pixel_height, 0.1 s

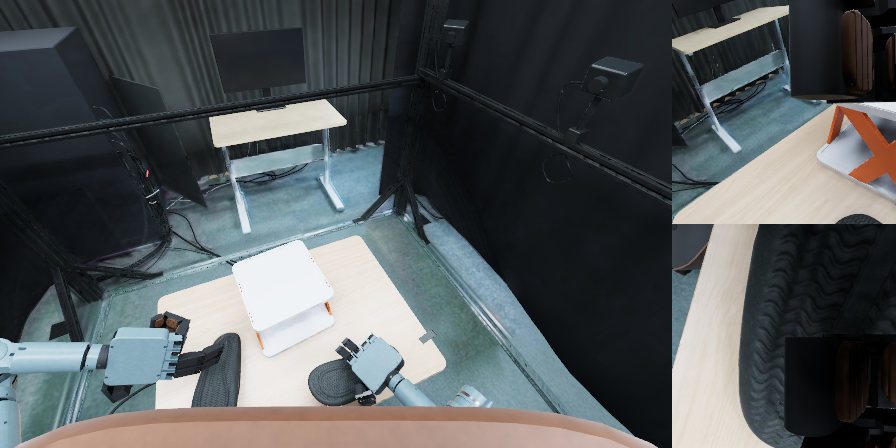R 77 859 298, 24 97 -9, 24 -15 -96, 133, tips -78 -47 123, -120 -196 100, -96 -210 94, -14 -82 62, 5 -92 53. L -381 646 306, -35 46 81, 93 12 34, 147, tips -81 47 121, -118 210 87, -92 222 82, -12 82 61, 8 92 53. Base. Camera 900, 0 68 73, 100 1 0

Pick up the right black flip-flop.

R365378039500500500499t500501500l500500500 L171340253500500500501i500500500l500500500 B500500500
